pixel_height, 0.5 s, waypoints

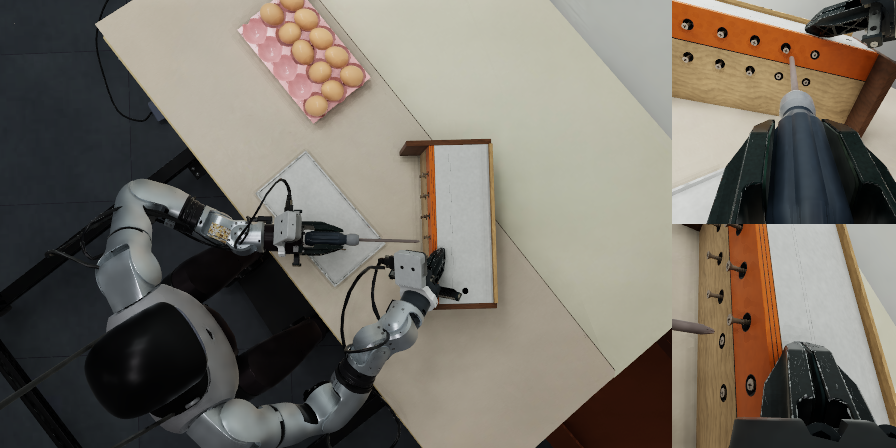R 183 1091 -11, 47 49 74, 81 -58 -13, 0. L 2 1124 16, 100 1 -2, -1 -24 -97, 26. Camera 1221, 0 100 4, 100 0 0

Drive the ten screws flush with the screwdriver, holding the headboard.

R437256113496500506500 L338236101395498502474
